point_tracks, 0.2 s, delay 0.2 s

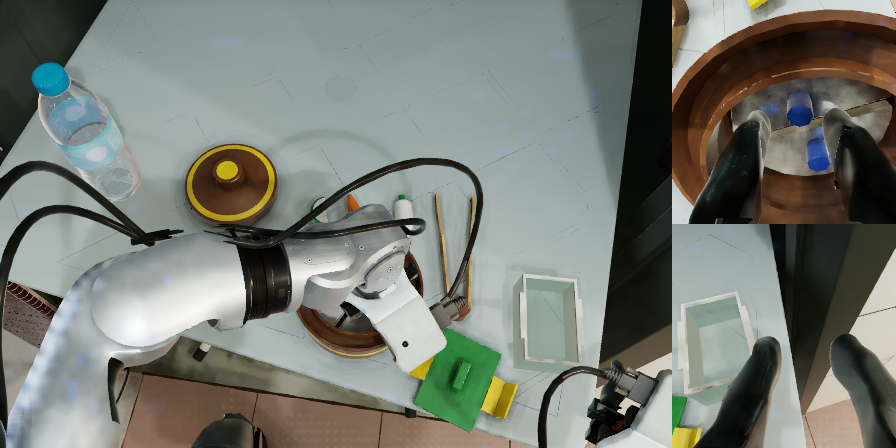R 282 149 563, 41 -50 76, 89 42 -20, 25. L 38 82 640, 5 38 93, -84 52 -17, 29. Camera 681, 0 -44 -90
0: (631.6, 489.4, 0.472)
1: (612.3, 371.0, 0.568)
2: (660.0, 393.8, 0.559)
10: (371.9, 265.2, 0.529)
11: (352.1, 312.8, 0.636)
12: (390.1, 287.9, 0.644)

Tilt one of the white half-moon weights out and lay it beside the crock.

0: (631.6, 489.4, 0.472)
1: (612.1, 370.9, 0.568)
2: (660.2, 393.9, 0.559)
10: (372.1, 271.7, 0.540)
11: (362.9, 310.6, 0.649)
12: (378.2, 300.8, 0.653)
